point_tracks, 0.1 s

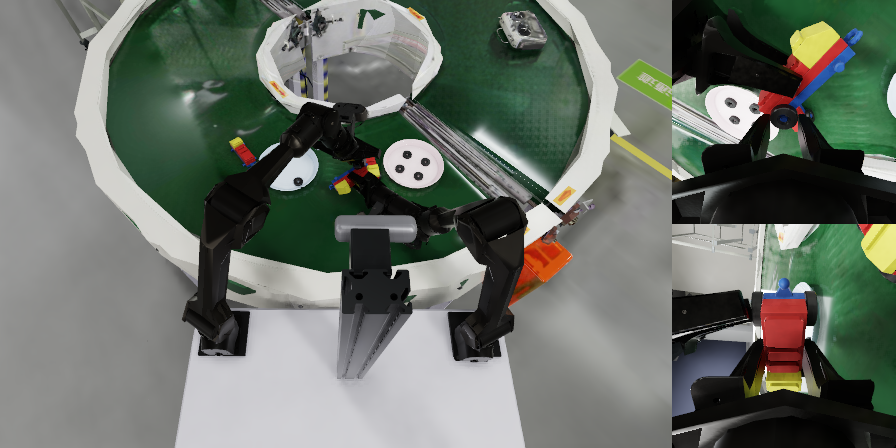R 43 -117 1004, -70 -51 50, 27 46 85, 31. L 55 -162 986, 34 20 92, -90 -20 38, 27. Camera 936, 1 -47 -88
0: (387.3, 201.4, 0.943)
1: (350.0, 174.1, 0.982)
2: (354.6, 184.9, 1.025)
10: (341.9, 142.9, 0.876)
11: (349.0, 160.0, 0.995)
12: (365.7, 162.6, 0.977)

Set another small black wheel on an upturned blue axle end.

0: (386.9, 201.2, 0.942)
1: (350.4, 175.3, 0.987)
2: (353.5, 182.7, 1.017)
10: (342.2, 146.6, 0.886)
11: (350.6, 164.3, 1.003)
12: (363.5, 166.4, 0.989)
